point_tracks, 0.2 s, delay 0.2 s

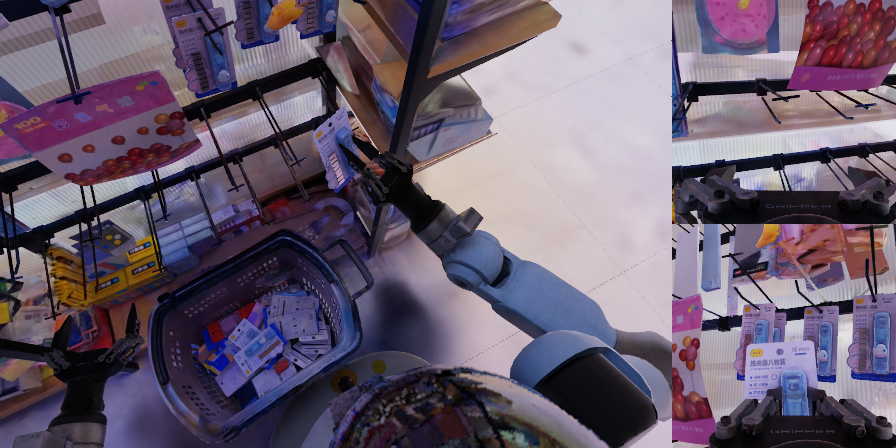R 22 -137 651, -73 -68 -3, 64 -70 31, 24. L -401 145 655, -19 -77 61, 98 -18 8, 104. Camera 1378, 0 -40 -91
0: (400.1, 191.6, 0.654)
1: (340.5, 151.9, 0.644)
2: (356.7, 135.5, 0.658)
10: (87.6, 379.5, 0.582)
11: (139.1, 301.4, 0.661)
12: (64.6, 315.5, 0.650)

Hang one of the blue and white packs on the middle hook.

0: (369.1, 163.1, 0.578)
1: (320.4, 96.8, 0.563)
2: (336.7, 88.9, 0.574)
